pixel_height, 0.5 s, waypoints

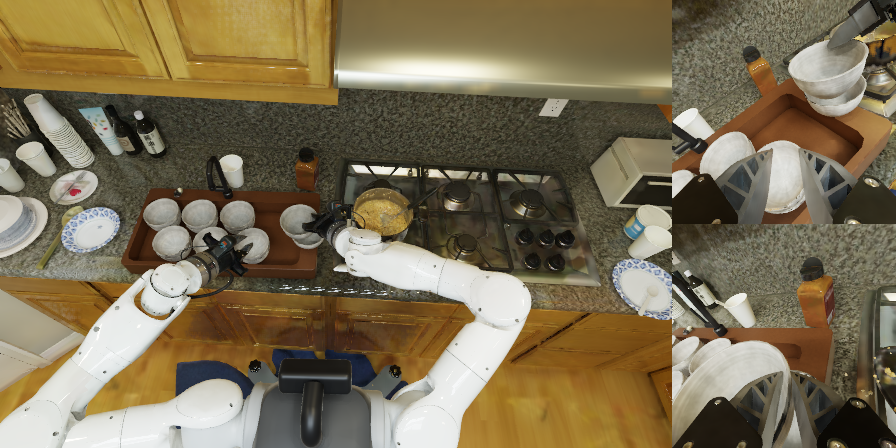R -46 911 653, -43 51 74, 90 32 31, 4. L -236 906 556, 39 53 75, 74 30 -60, 23. Camera 1113, 2 83 56, 100 -2 0

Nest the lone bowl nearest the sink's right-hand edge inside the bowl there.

R323213201500501500496 L261244137488456506503
